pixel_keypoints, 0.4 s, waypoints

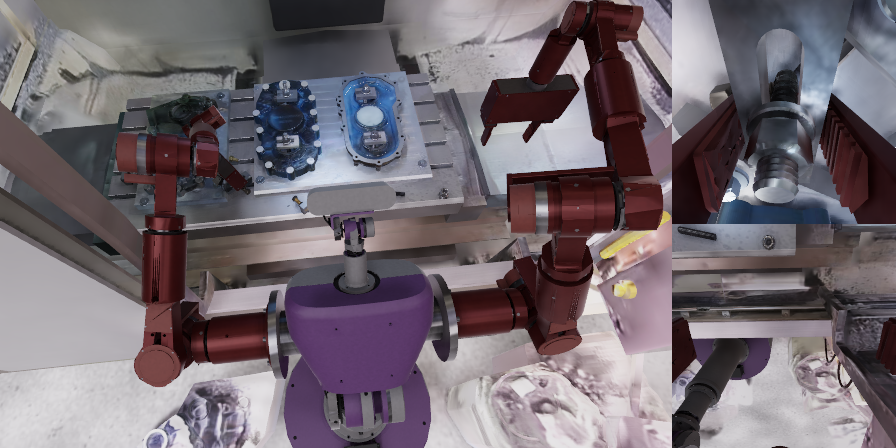R 398 -203 891, 2 46 89, 100 -8 2, 92. L -328 -142 1268, 17 31 93, -68 -65 34, 34. Camera 1099, -2 -45 -89

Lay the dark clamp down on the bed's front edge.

R690314500 L384409487400431484403436493
